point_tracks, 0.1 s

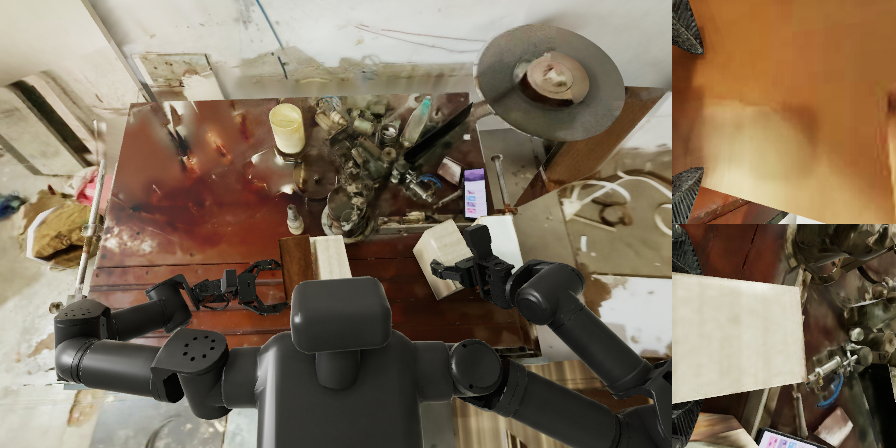R 305 85 1056, -20 -19 96, 93 -33 13, 84. L -121 177 1127, 94 -4 33, 17 91 -38, 95. Camera 1156, -1 -38 -93
0: (470.5, 268.0, 0.941)
1: (429.9, 261.5, 1.049)
2: (463.8, 248.4, 1.063)
10: (253.2, 288.5, 1.087)
11: (297.4, 303.8, 1.105)
12: (292.1, 265.9, 1.148)

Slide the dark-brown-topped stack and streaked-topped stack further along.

0: (470.5, 266.2, 0.940)
1: (435.8, 256.5, 1.052)
2: (460.5, 248.5, 1.060)
10: (258.1, 287.1, 1.084)
11: (302.2, 302.6, 1.101)
12: (297.1, 264.5, 1.144)
